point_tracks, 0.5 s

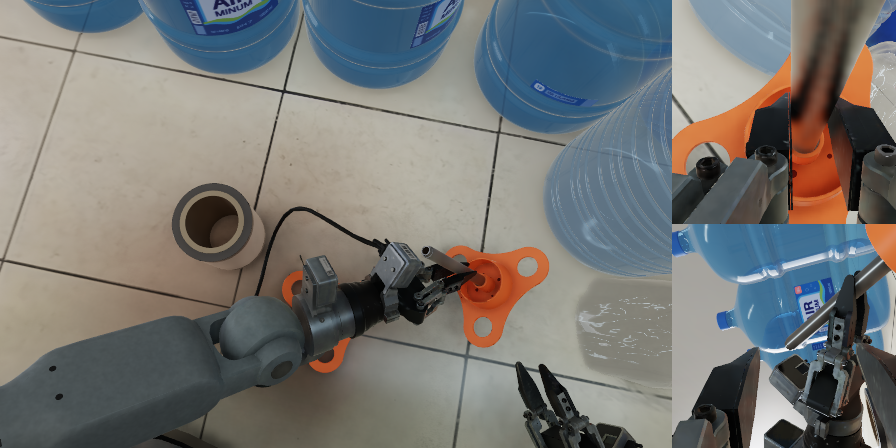R 245 184 562, -39 -91 13, -22 23 95, 45. L 181 65 627, 91 -24 35, 42 59 -69, 16. Camera 772, 1 -19 -98
0: (577.1, 466.2, 0.547)
1: (550.2, 374.2, 0.531)
2: (517.1, 369.7, 0.593)
10: (391.7, 295.8, 0.585)
11: (474.6, 279.2, 0.614)
12: (458.7, 262.2, 0.639)

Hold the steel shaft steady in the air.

0: (575.8, 466.6, 0.547)
1: (548.8, 374.6, 0.532)
2: (516.0, 370.2, 0.593)
10: (358.8, 262.9, 0.572)
11: (443.9, 241.0, 0.599)
12: (435.3, 236.4, 0.617)
